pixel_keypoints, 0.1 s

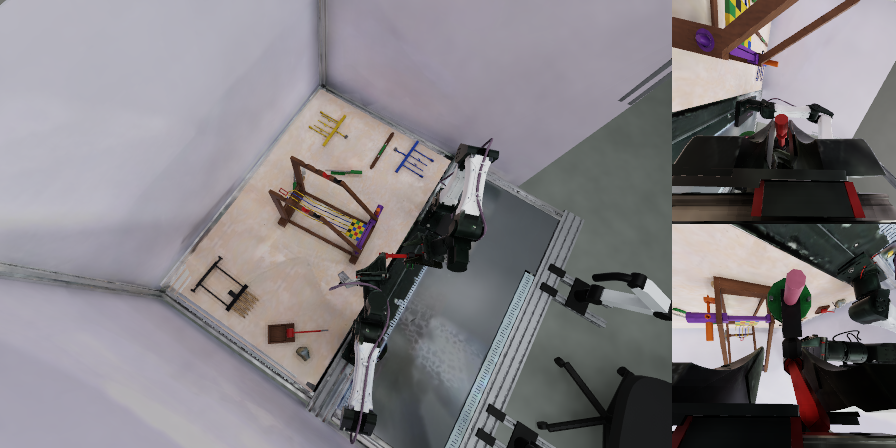R 249 100 1101, -58 33 75, -2 91 -42, 55. L 153 114 1093, 1 -89 46, -12 -46 -88, 20. Camera 1298, 1 -28 -96

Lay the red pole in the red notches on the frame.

R600529496571528498573563492 L546601500542548508542551492
